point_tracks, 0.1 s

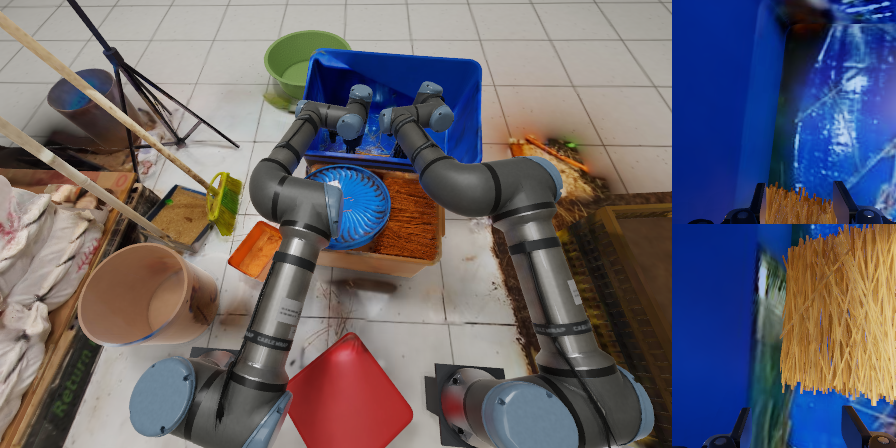R 237 -237 1128, -27 69 68, 10 -68 73, 63. L 50 -251 1152, -11 57 81, 2 -82 58, 49. Camera 1015, -3 -45 -89
0: (406.5, 140.1, 1.047)
1: (394.2, 171.7, 1.098)
2: (393.1, 161.0, 1.158)
10: (352.4, 140.7, 1.054)
11: (347.9, 158.4, 1.172)
12: (348.0, 169.9, 1.132)

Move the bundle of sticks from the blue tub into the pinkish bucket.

0: (406.4, 141.0, 1.051)
1: (394.4, 172.6, 1.101)
2: (393.1, 162.0, 1.163)
10: (352.6, 140.9, 1.056)
11: (348.1, 158.6, 1.174)
12: (348.2, 170.0, 1.134)
